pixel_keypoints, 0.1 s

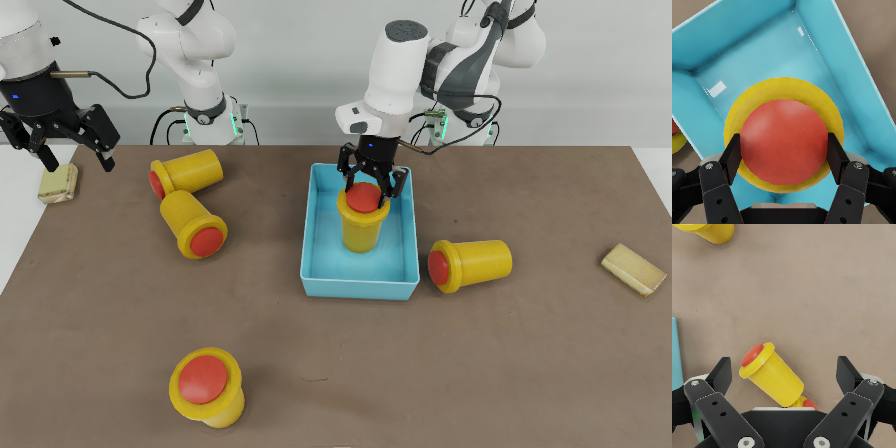R -390 -84 672, 5 69 72, -100 -1 8, 88. L 60 -56 920, -16 74 65, -84 -45 30, 76. Camera 868, 1 -59 -81

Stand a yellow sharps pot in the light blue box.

L540387496516451490539468503
